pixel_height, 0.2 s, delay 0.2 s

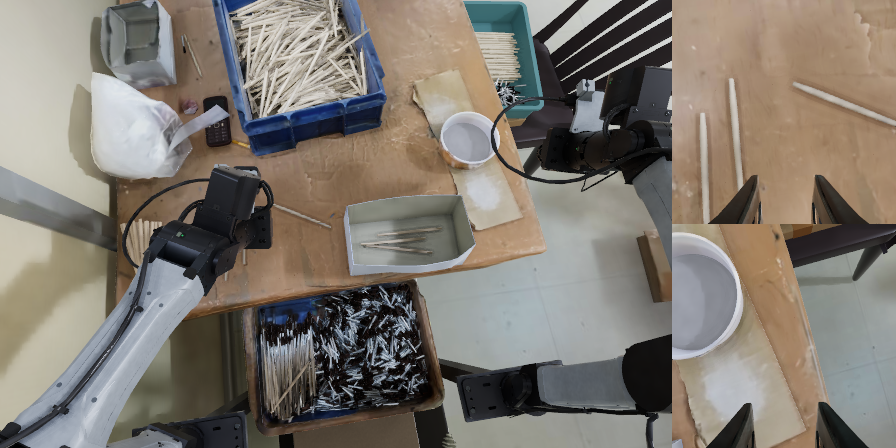R 388 593 317, 5 89 45, 99 1 -11, 31. L -155 636 202, 2 89 46, 100 -2 -1, 28. Camera 760, 0 96 29, 100 0 0

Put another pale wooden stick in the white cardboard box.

R551153166500500500501 L239227083504490502501
